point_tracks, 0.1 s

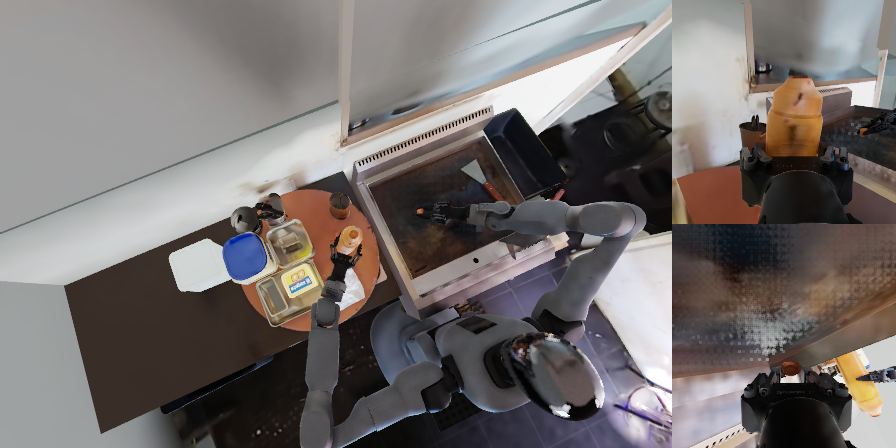R 332 -48 1339, -90 -6 44, -30 82 -49, 30. L 55 44 1248, 30 -87 38, 95 30 -7, 75. Camera 1345, 0 -23 -97
0: (450.8, 213.3, 1.286)
1: (420.4, 206.9, 1.351)
2: (418.2, 216.9, 1.326)
10: (341.3, 265.6, 1.202)
11: (363.1, 239.8, 1.244)
12: (338.7, 232.1, 1.251)

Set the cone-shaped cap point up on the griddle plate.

0: (449.5, 213.8, 1.301)
1: (418.9, 210.0, 1.358)
2: (418.3, 214.6, 1.354)
10: (341.3, 265.6, 1.202)
11: (357.9, 238.1, 1.246)
12: (343.8, 233.7, 1.250)
